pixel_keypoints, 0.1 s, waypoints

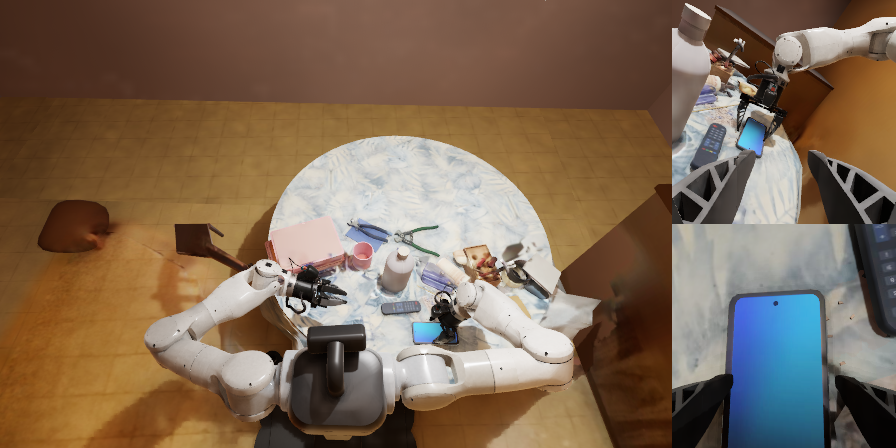R 358 381 1318, -34 62 70, 3 -74 67, 81. L 20 236 1165, 96 26 8, -4 41 -91, 40. Camera 1337, -1 -54 -84

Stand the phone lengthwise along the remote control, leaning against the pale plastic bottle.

R618640496601683496597639500 L470596501506620497506601504
